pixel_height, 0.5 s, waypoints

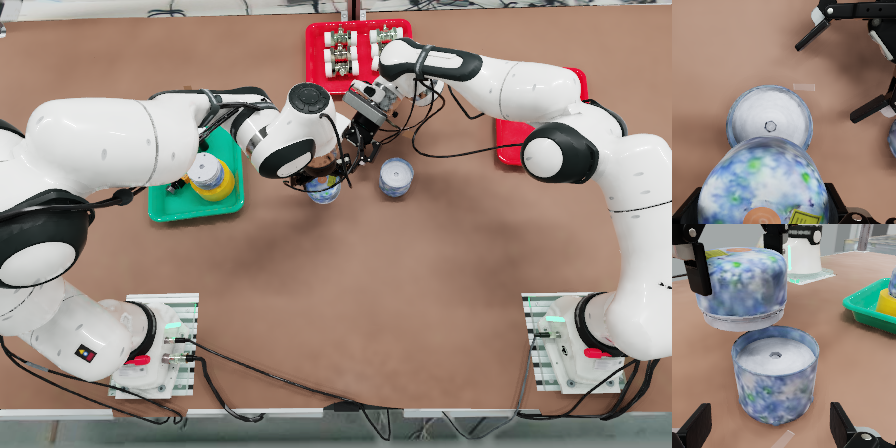R -22 993 499, -59 40 -70, -77 0 64, 89. L -61 924 406, 0 100 0, 98 0 22, 88. Camera 1051, -3 95 31, 100 3 0

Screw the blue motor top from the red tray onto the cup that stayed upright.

R339162057500500500500 L321174113500500500461
